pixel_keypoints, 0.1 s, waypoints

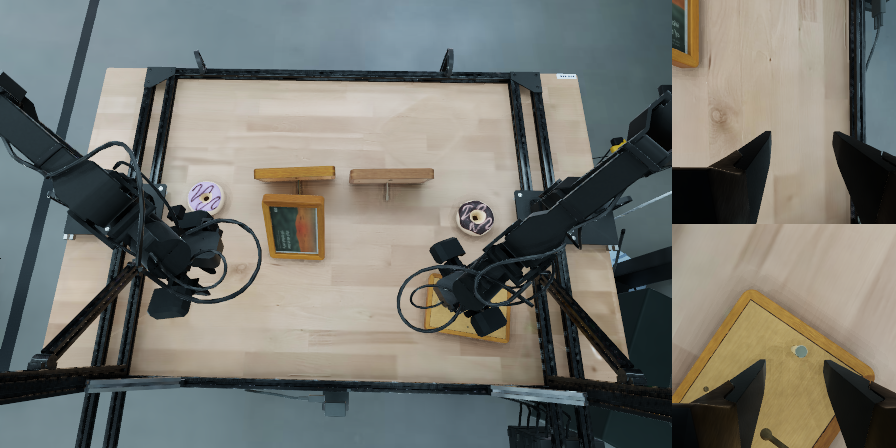R 227 149 823, -30 49 82, -42 -84 35, 36. L -228 101 715, 33 56 76, -4 82 -58, 38. Camera 884, -1 -30 -95

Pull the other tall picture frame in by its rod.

R644576503615627503603595501 L327533500367610498376562502
